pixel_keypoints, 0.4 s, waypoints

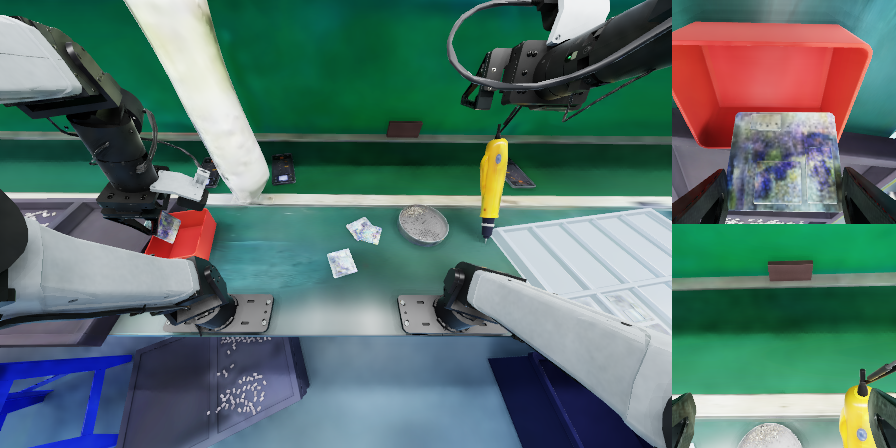R 272 -214 317, -2 -31 95, 100 0 3, 98. L -362 -15 379, -29 65 70, 25 76 -60, 65. Camera 425, 0 -61 -80

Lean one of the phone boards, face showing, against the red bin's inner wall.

R752257500 L287410519304502529316463499
